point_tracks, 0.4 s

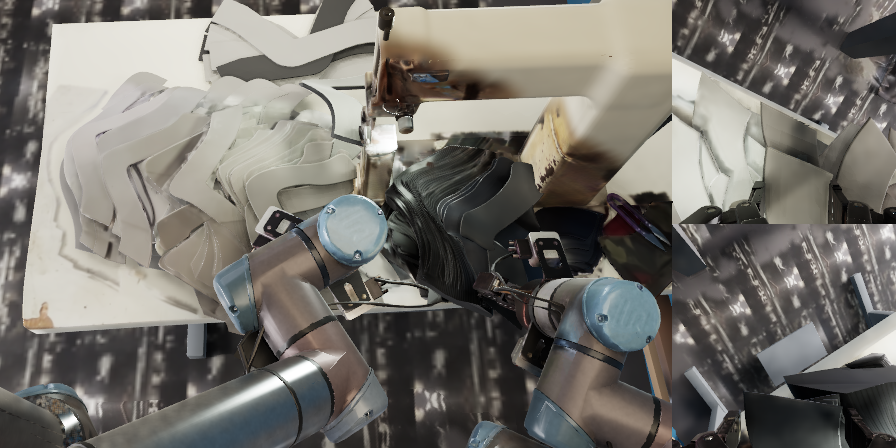R 259 119 982, -14 7 99, -87 -49 -8, 82. L -41 73 990, -20 22 96, -86 44 -27, 53. Camera 1011, 0 -37 -93
0: (542.6, 306.5, 0.863)
1: (535.1, 318.0, 0.986)
2: (478.4, 286.2, 0.977)
10: (323.4, 258.7, 0.876)
11: (288.7, 282.6, 0.980)
12: (329.9, 261.0, 1.000)

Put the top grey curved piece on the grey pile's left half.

0: (542.6, 306.4, 0.863)
1: (535.1, 317.9, 0.986)
2: (478.4, 286.1, 0.978)
10: (243.7, 233.6, 0.803)
11: (226.2, 264.5, 0.911)
12: (260.9, 243.8, 0.925)
